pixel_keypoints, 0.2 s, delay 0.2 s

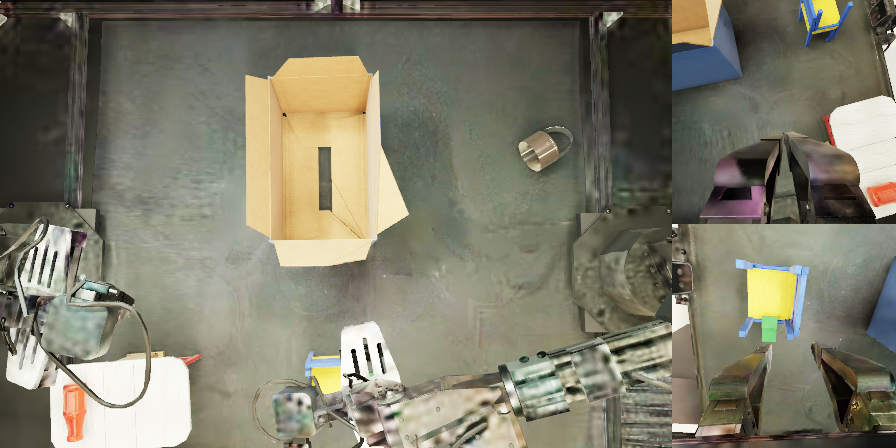R 34 197 684, -12 9 99, -19 -98 7, 39. L -237 90 586, 48 17 86, -18 98 -9, 0. Camera 848, -1 -10 -99

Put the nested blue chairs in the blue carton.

R539752507524759505522686507 L183614500288633500292607500
